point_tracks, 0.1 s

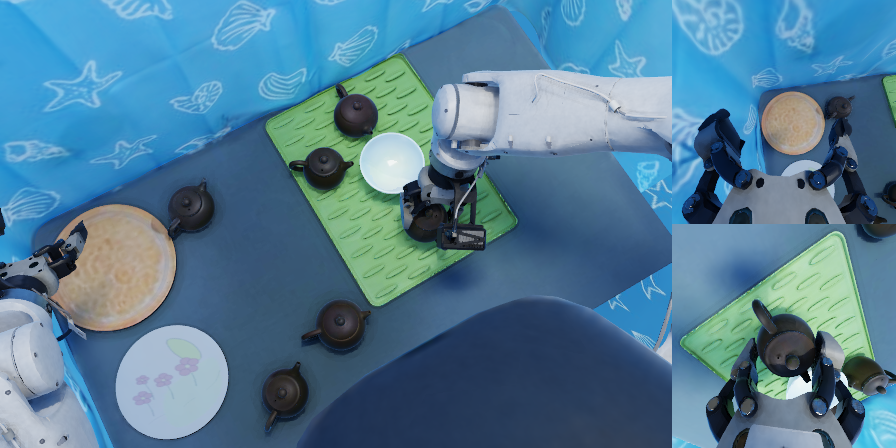R 153 -7 1008, -14 60 79, -99 -4 -14, 75. L -416 25 827, -27 -53 80, 94 -34 9, 120. Camera 1029, 0 -26 -97
0: (446.7, 172.5, 0.913)
1: (453.5, 220.8, 1.015)
2: (399.0, 218.5, 1.001)
10: (22.5, 296.9, 0.731)
11: (85.2, 225.3, 0.833)
12: (-14.3, 259.5, 0.821)

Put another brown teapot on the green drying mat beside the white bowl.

0: (444.8, 178.9, 0.938)
1: (445.6, 225.3, 1.037)
2: (407.0, 224.3, 1.028)
10: (22.7, 297.1, 0.731)
11: (85.3, 225.5, 0.833)
12: (-14.2, 259.7, 0.821)
